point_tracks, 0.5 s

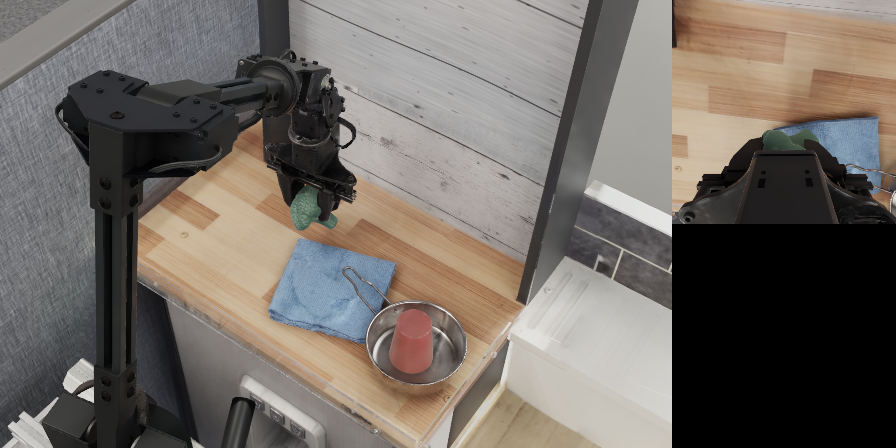R -25 -24 956, 0 64 76, 87 38 -32, 31. Camera 771, 0 -66 -75
0: (308.0, 114.1, 0.865)
1: (289.9, 191.2, 0.965)
2: (333.0, 209.7, 0.948)

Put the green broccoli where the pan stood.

0: (365.1, 116.1, 0.880)
1: (354.3, 197.2, 0.975)
2: (370.0, 205.8, 0.967)
